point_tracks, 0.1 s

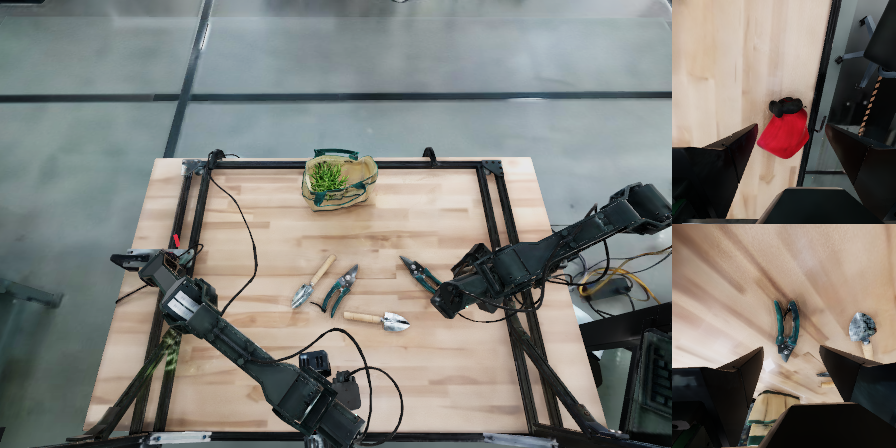R 273 139 848, -23 19 96, -68 67 -29, 63. L -27 385 734, 15 51 85, 13 84 -53, 79. Camera 925, -1 -42 -91
0: (477.2, 279.0, 0.734)
1: (456.7, 268.6, 0.860)
2: (436.8, 293.0, 0.836)
10: (311.9, 400.4, 0.632)
11: (326.1, 432.1, 0.707)
12: (321.0, 379.8, 0.760)

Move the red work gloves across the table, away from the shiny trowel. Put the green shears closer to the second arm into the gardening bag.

0: (473.6, 282.2, 0.758)
1: (454.3, 271.6, 0.885)
2: (434.9, 295.6, 0.861)
10: (315.2, 404.1, 0.655)
11: (328.6, 434.6, 0.730)
12: (323.4, 383.1, 0.783)
